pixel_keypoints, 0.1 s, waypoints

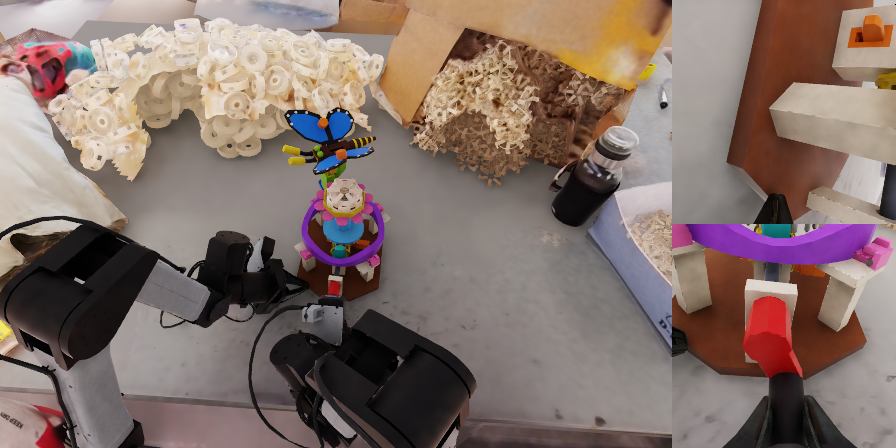R 2 168 783, 18 -53 83, 98 2 -20, 16. L -67 123 838, 78 6 62, 52 -60 -60, 0. Camera 761, 0 -61 -80

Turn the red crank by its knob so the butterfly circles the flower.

R486700465495615458506617464 L407615505464606506458617509
